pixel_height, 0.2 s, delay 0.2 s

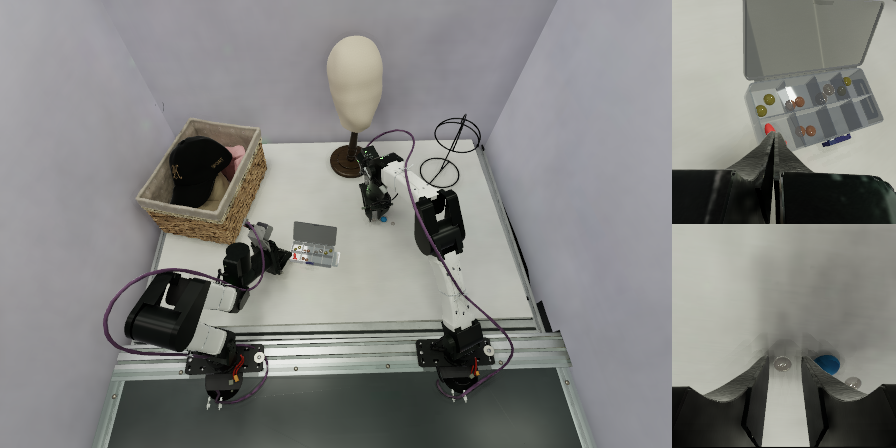R 125 930 608, -2 99 16, 99 0 17, 26. L -145 905 456, 57 32 76, 81 -36 -46, 0. Camera 945, 0 85 53, 100 0 0

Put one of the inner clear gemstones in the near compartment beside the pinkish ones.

R374216014500500500474 L288259026492501501500
